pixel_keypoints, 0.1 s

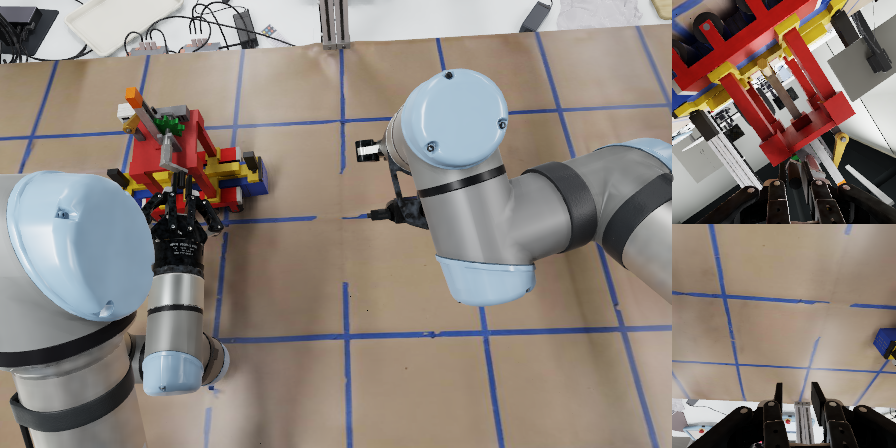R 94 -108 639, 1 -9 100, -99 11 2, 32. L -254 -68 709, -11 -90 42, -86 -12 -50, 19. Camera 797, -6 -41 -91

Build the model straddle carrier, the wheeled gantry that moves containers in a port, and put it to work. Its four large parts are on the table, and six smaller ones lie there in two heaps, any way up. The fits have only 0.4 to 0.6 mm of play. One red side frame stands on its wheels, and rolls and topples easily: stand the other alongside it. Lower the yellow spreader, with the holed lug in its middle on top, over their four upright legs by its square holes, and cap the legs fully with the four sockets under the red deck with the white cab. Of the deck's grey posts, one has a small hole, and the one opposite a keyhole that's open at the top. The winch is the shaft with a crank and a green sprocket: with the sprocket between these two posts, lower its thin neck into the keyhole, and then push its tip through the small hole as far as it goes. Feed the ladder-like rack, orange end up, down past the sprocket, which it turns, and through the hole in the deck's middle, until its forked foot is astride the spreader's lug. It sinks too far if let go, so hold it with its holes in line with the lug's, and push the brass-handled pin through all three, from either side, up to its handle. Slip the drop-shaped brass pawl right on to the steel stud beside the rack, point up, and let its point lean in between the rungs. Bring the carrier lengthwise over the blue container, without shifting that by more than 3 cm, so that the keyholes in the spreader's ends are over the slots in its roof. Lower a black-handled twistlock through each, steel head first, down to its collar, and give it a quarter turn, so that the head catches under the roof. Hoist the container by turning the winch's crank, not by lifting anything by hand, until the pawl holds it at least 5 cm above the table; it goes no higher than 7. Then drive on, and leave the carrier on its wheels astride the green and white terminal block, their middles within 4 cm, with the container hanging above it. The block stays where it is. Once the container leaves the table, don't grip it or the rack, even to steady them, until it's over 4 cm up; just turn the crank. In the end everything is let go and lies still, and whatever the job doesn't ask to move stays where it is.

R577379500578388500547394500 L344539500340436507353439493
